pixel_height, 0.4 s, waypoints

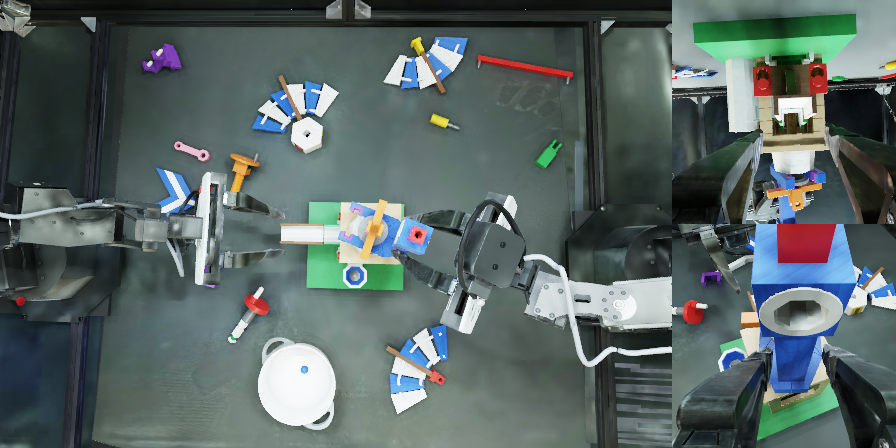R 76 496 29, -81 50 32, 37 -1 93, 33. L -95 592 42, 87 49 -3, 3 -1 100, 43. Camera 694, -2 100 9, 100 2 0

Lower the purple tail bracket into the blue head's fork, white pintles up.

R432249213500498500501 L278233102500500500501
